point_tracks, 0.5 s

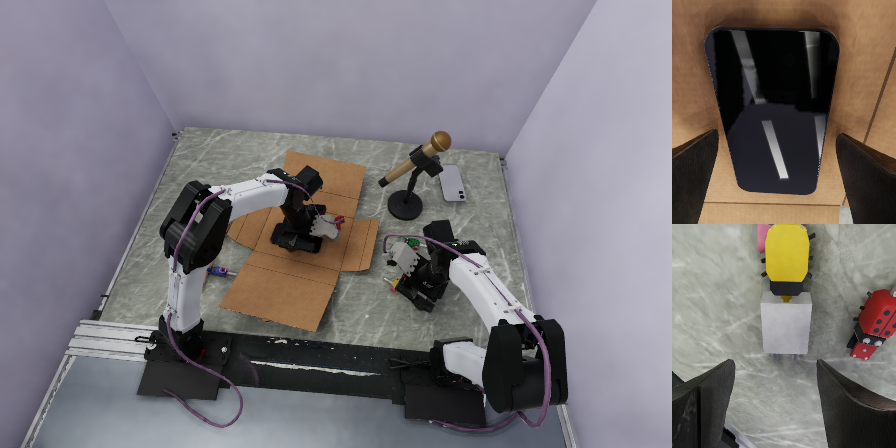R 223 186 918, -23 42 88, 53 -70 48, 61. L -110 36 1037, 20 54 82, -25 83 -50, 86. Camera 924, 2 -53 -85
0: (446.5, 283.7, 0.813)
1: (416.3, 309.5, 0.899)
2: (429.3, 284.1, 0.938)
10: (284.7, 213.0, 0.939)
11: (292.2, 252.6, 1.011)
12: (303.2, 221.4, 1.064)

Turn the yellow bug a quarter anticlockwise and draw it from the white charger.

0: (440.7, 284.3, 0.836)
1: (411.1, 307.9, 0.924)
2: (424.5, 282.9, 0.962)
10: (283.1, 205.7, 0.914)
11: (291.2, 246.8, 0.986)
12: (302.8, 214.8, 1.038)
